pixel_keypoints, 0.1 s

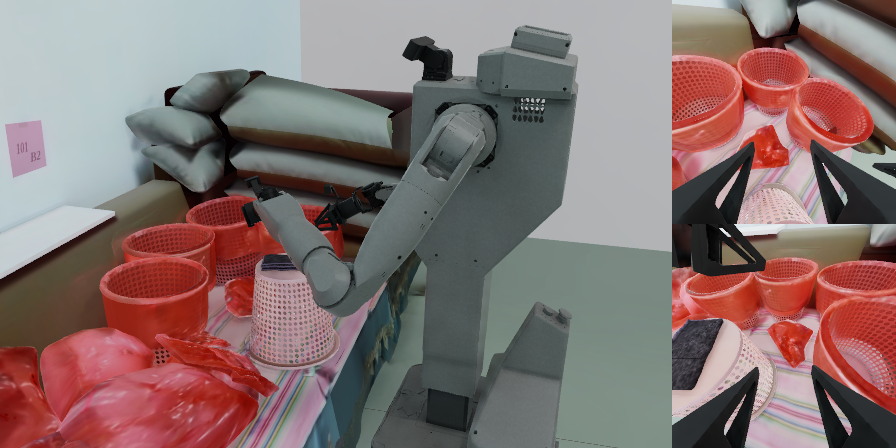R -60 2 2004, -88 45 17, 4 -28 96, 62. L -242 -31 1946, -26 16 95, 89 -34 30, 67. Camera 1016, 0 -94 -34

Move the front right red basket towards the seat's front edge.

R513473505480504504483492508 L433473518441477518414492516
